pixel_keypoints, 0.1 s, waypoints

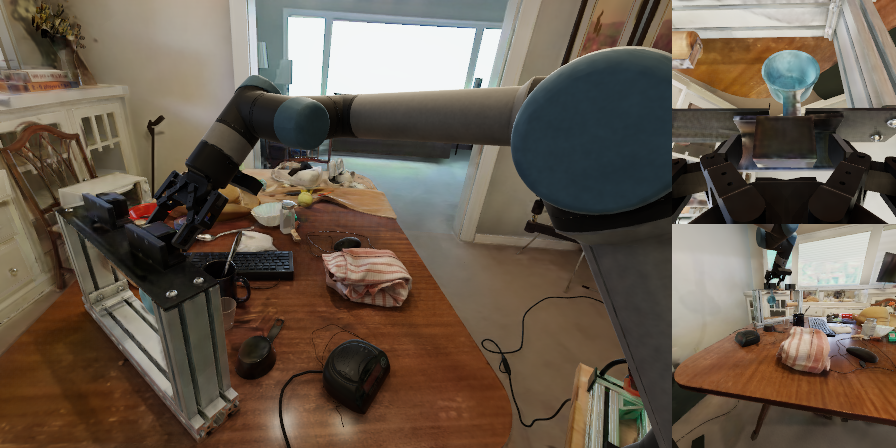R -274 13 526, -50 85 -19, 78 33 -53, 76. Camera 563, 8 -89 -44

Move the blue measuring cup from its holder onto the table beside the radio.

R374424503317498505348530500
